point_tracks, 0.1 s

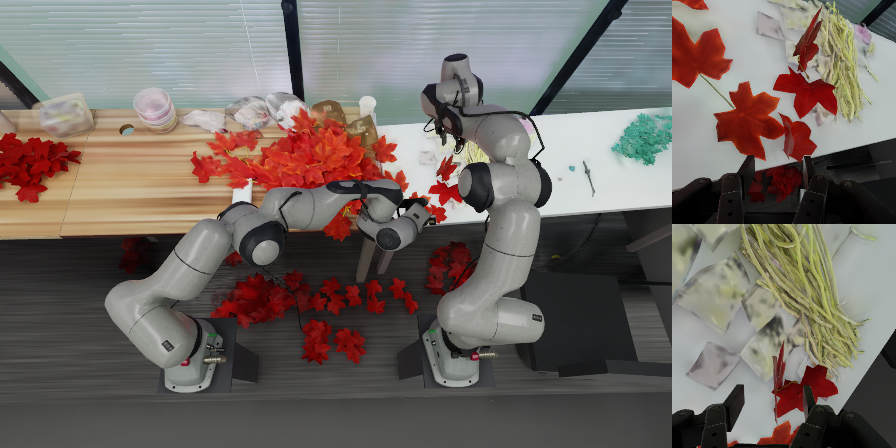R 435 -294 1438, 20 62 75, 66 48 -58, 60. L 316 -23 1384, 49 -19 85, 86 -5 -51, 51. Camera 1323, 2 -41 -91
0: (452.2, 119.5, 1.348)
1: (442.6, 142.2, 1.461)
2: (460.3, 149.9, 1.415)
10: (412.6, 224.0, 1.282)
11: (432.9, 217.2, 1.365)
12: (413.8, 218.3, 1.402)

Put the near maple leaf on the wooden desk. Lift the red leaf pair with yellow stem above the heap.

0: (451.9, 117.9, 1.345)
1: (442.9, 140.7, 1.459)
2: (460.4, 148.4, 1.412)
10: (414.5, 223.3, 1.281)
11: (435.6, 216.5, 1.362)
12: (416.3, 217.1, 1.400)
